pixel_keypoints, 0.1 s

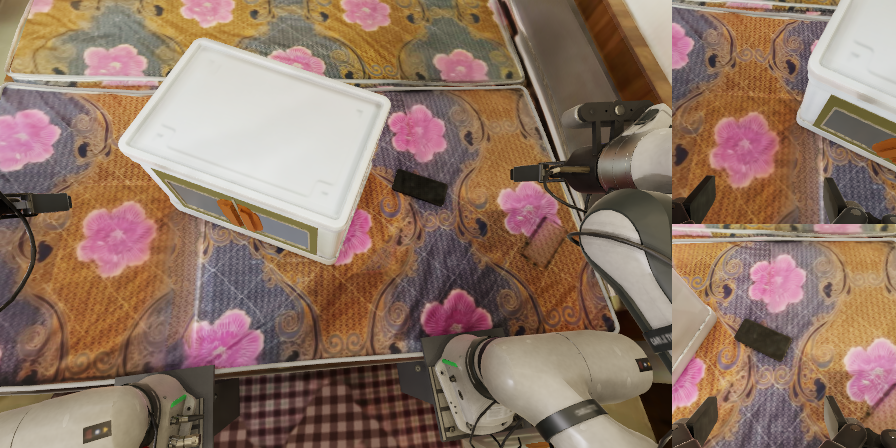R 383 -98 637, -13 -11 99, 99 -7 12, 89. L -486 -33 541, -9 -11 99, 99 -7 8, 89. Camera 925, 7 -37 -93

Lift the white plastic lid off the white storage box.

R744411506665424505716416505 L142471507245462505176473506
